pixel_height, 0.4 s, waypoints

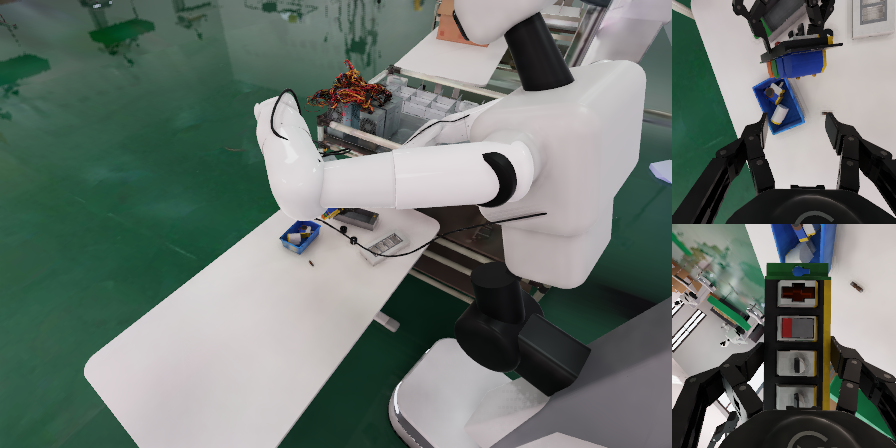R -12 805 876, -81 50 -29, 57 59 -57, 64. L -72 714 796, 11 91 40, 50 30 -81, 59. Camera 997, 0 71 70, 100 0 0

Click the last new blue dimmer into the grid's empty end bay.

R340202170548481497484 L312200291501500500501
